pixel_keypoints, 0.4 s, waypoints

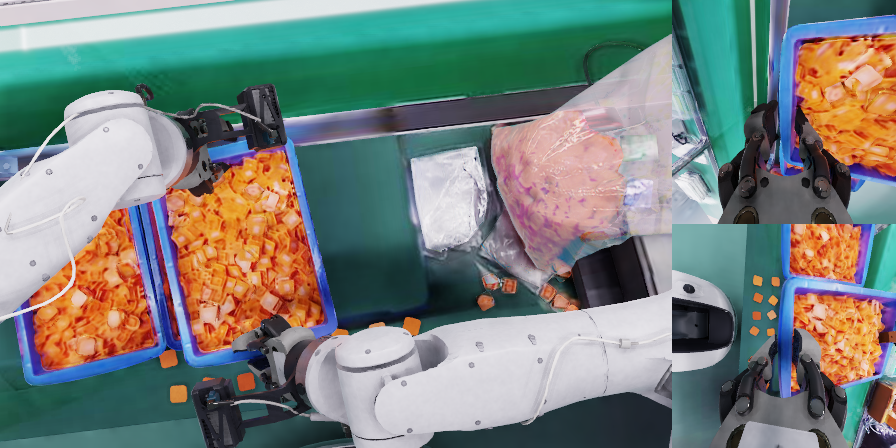R -95 147 964, -57 -1 82, -24 -95 -18, 21. L -144 -84 1010, 25 -8 97, 24 97 2, 22. Camera 1151, 0 -19 -98

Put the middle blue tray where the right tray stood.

R607635527542631523538608527 L467331523498351520493327521
